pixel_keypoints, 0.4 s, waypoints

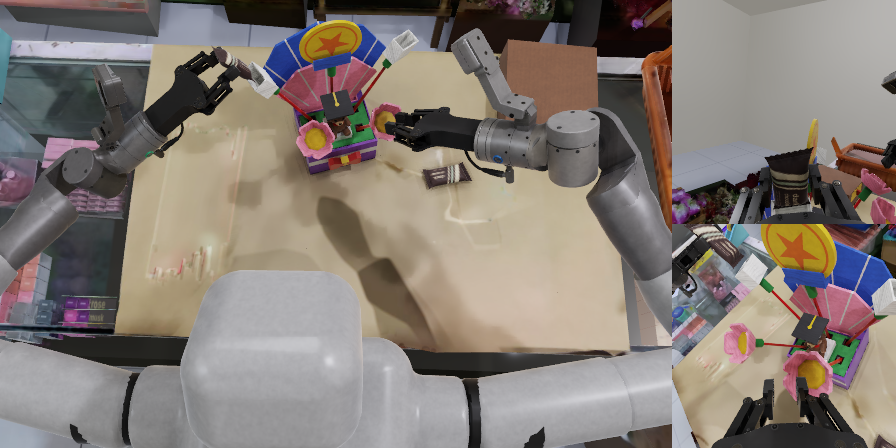R 90 -147 851, -76 -23 61, 61 -57 55, 21. L -162 -233 846, 78 -62 -11, 53 74 -42, 35. Camera 1040, -1 -31 -95

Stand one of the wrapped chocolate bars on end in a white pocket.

R634367500552361499569340502 L331342506398277510385251503
